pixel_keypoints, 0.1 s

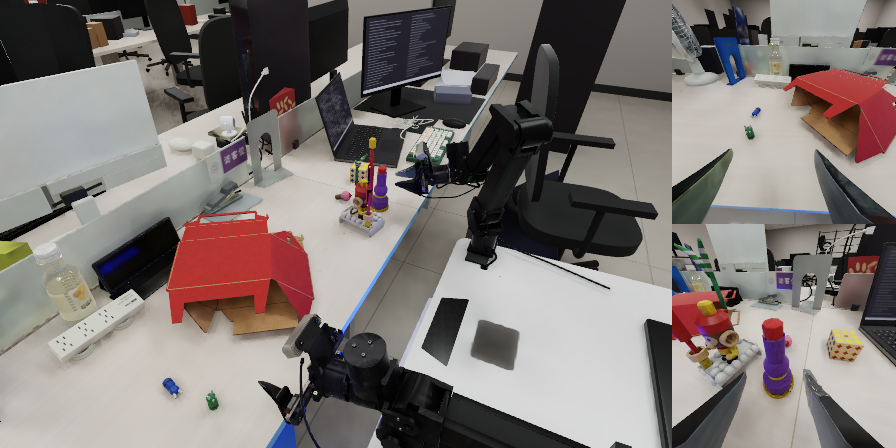R 192 -135 1175, -96 8 26, 16 -58 80, 61. L -95 235 661, -88 -5 48, 43 -54 73, 88. Camera 688, 0 -81 -59

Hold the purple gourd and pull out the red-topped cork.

R604427499563443502563425496
